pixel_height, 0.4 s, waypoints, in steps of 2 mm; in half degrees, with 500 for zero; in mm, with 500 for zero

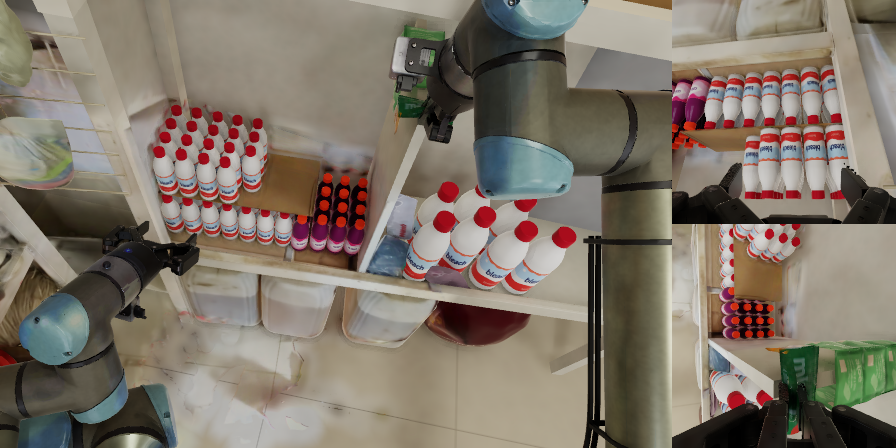R 200 442 485, 5 87 49, 10 -50 86, 9. L -209 740 421, 20 54 82, -97 0 24, 87. Camera 1469, 11 84 53, 99 -13 0

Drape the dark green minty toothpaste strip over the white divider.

R431108515500500500517 L171232364500500500501
